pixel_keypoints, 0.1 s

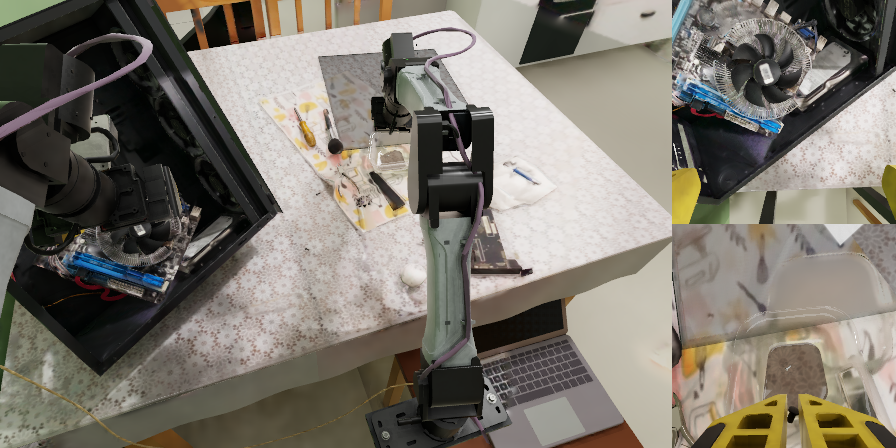R 124 -212 943, 3 11 99, 100 -1 -3, 6. L -262 -11 526, -12 17 98, 95 -25 16, 94. Camera 719, -1 -62 -78

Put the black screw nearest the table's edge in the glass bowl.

R565331541552363534560362536 L240450500
